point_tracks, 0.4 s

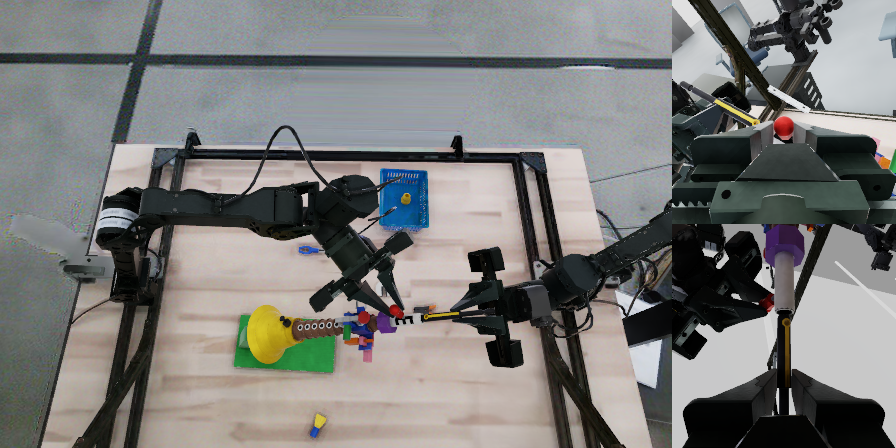R 188 139 733, -90 9 -43, 16 98 -13, 12. L 89 130 742, 62 78 -1, -76 61 23, 16. Camera 1045, 0 -42 -91
0: (515.5, 301.7, 0.785)
1: (456.3, 303.9, 0.735)
2: (460.2, 324.5, 0.731)
10: (345.6, 247.2, 0.743)
11: (384.4, 314.1, 0.746)
12: (402.6, 301.0, 0.738)

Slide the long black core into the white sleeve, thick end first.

0: (511.8, 303.1, 0.789)
1: (453.2, 308.1, 0.739)
2: (455.5, 321.1, 0.736)
10: (345.7, 247.2, 0.743)
11: (388.4, 311.4, 0.744)
12: (398.5, 304.1, 0.740)
